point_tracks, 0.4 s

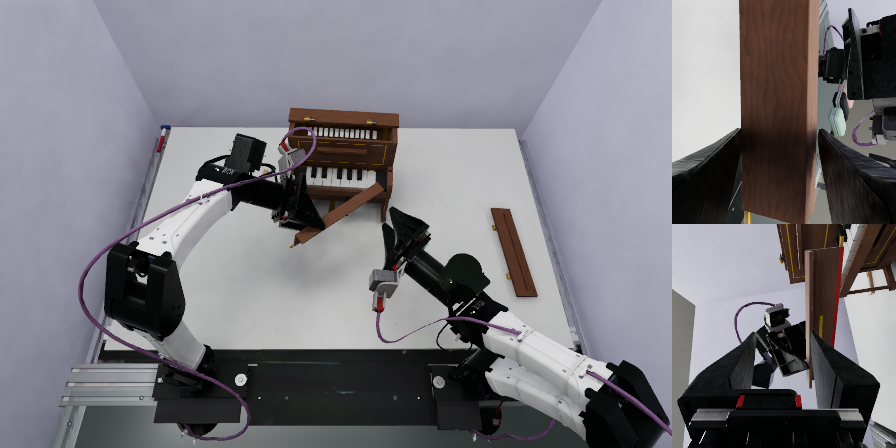R 107 -3 823, -74 -61 29, -16 57 80, 54. L -44 1 865, 90 24 36, 39 -14 -91, 55. Camera 971, 1 -51 -86
0: (436.6, 260.1, 0.788)
1: (393.7, 211.5, 0.794)
2: (384.1, 232.6, 0.853)
10: (260.8, 210.2, 0.822)
11: (321.8, 221.9, 0.831)
12: (309.5, 226.7, 0.899)

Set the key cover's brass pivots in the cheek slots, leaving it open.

0: (426.4, 253.4, 0.794)
1: (377.2, 212.4, 0.787)
2: (372.4, 229.2, 0.854)
10: (265.8, 201.3, 0.811)
11: (325.1, 213.8, 0.824)
12: (321.1, 216.0, 0.856)
